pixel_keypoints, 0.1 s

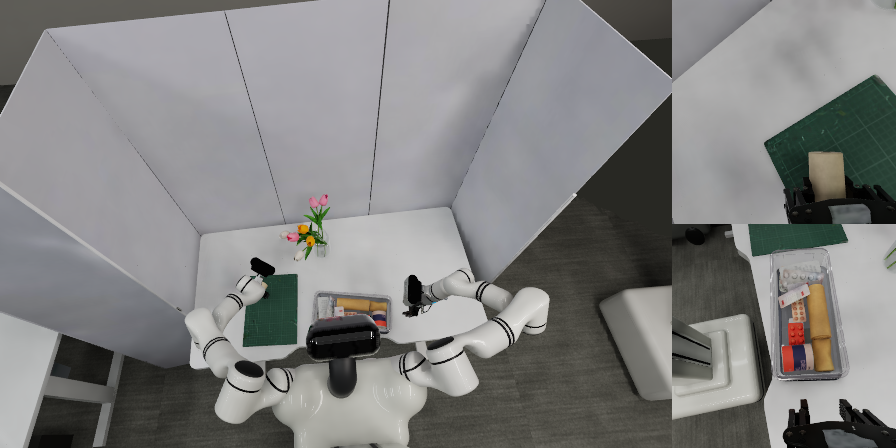R 262 307 1318, -31 44 84, 12 -86 49, 41. L -318 277 1464, -11 22 97, 88 47 -1, 39. Camera 1469, -2 -50 -86

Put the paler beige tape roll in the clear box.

R587611500570633502570614498 L427600492436607492426598493
